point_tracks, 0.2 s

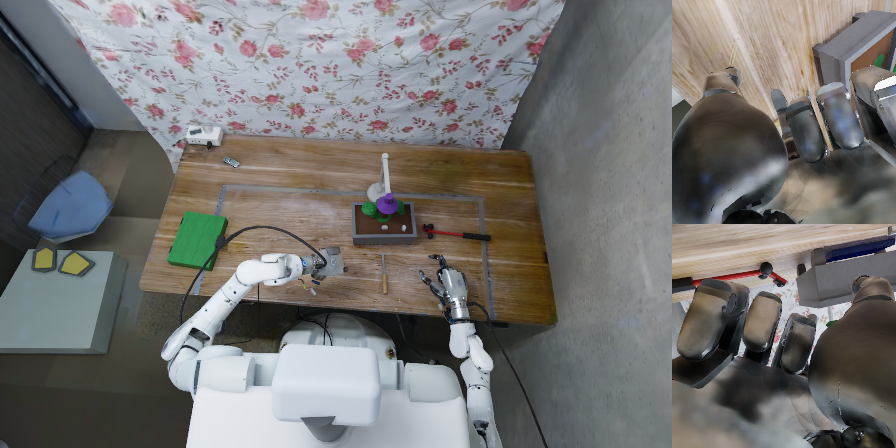R 315 147 1398, -69 -46 56, -54 84 3, 48, tips 27 -130 248, 26 -191 248, 29 -143 144, 51 -139 138, 63 -148 117. L -17 159 1355, -9 15 98, 90 -42 15, 39, tips -47 145 230, -44 194 230, -14 157 133, 6 159 130, 24 168 117. Camera 1392, -1 -46 -89
0: (456.1, 285.1, 1.332)
1: (431.9, 258.0, 1.397)
2: (421.2, 274.5, 1.400)
3: (0.027, -0.130, 0.248)
4: (0.026, -0.191, 0.248)
5: (0.029, -0.143, 0.144)
6: (0.051, -0.139, 0.138)
7: (0.063, -0.148, 0.117)
10: (334.2, 270.0, 1.237)
11: (339.0, 267.5, 1.359)
12: (323.1, 275.2, 1.350)
13: (-0.047, 0.145, 0.230)
14: (-0.044, 0.194, 0.230)
15: (-0.014, 0.157, 0.133)
16: (0.006, 0.159, 0.130)
17: (0.024, 0.168, 0.117)

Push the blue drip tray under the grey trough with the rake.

0: (456.1, 285.1, 1.332)
1: (431.8, 258.1, 1.397)
2: (421.3, 274.3, 1.400)
7: (0.063, -0.149, 0.117)
10: (334.0, 268.6, 1.233)
11: (339.4, 265.9, 1.356)
12: (322.8, 274.2, 1.347)
